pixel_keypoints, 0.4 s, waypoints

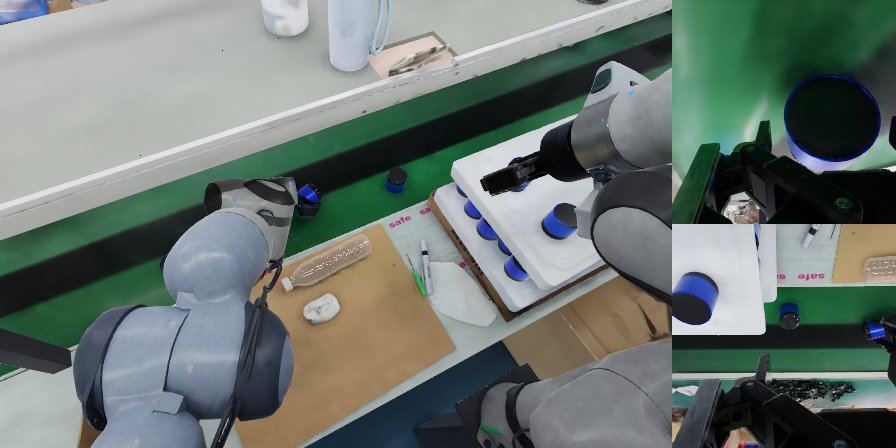R 277 -79 586, -20 9 98, -89 39 -22, 88. L -79 -79 1011, 49 -9 87, -73 -60 34, 88. Camera 852, 0 -50 -87

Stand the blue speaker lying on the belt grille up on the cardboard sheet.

L446460500464448493481469507
